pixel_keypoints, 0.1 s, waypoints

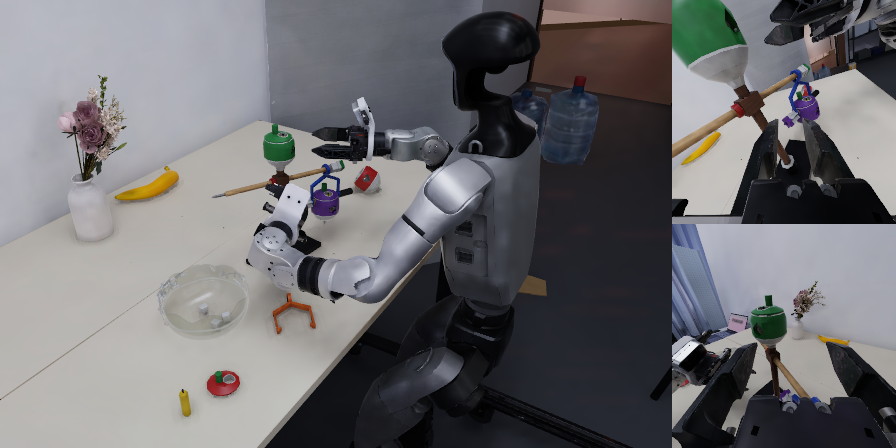R -37 -162 1162, -100 -3 -5, -3 -50 86, 78. L -73 -40 1138, 24 -50 83, 90 43 0, 26. Camera 718, 0 -85 -52

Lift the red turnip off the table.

R550363509491379524493355519 L443517499475478500450461500
